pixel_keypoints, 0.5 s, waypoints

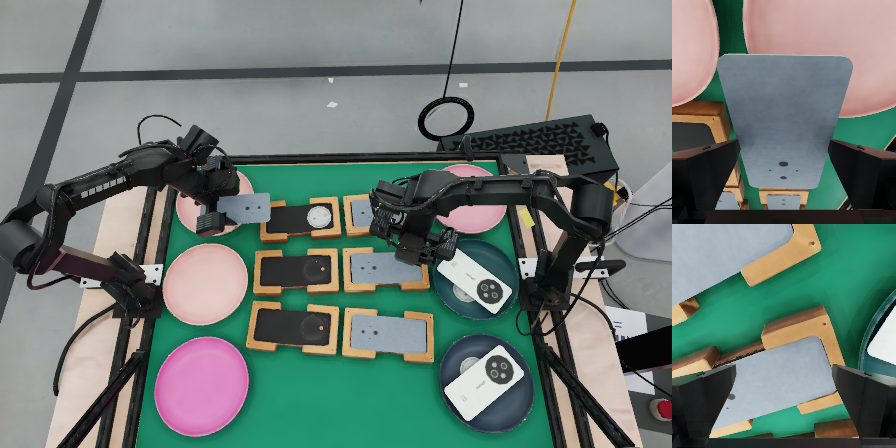R 165 57 992, -5 51 86, 93 33 -14, 79. L -242 -37 1002, 44 36 82, -7 -90 43, 73. Camera 989, -2 -42 -91

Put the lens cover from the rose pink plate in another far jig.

R613521501588573486631555501 L361443500398462491396491509
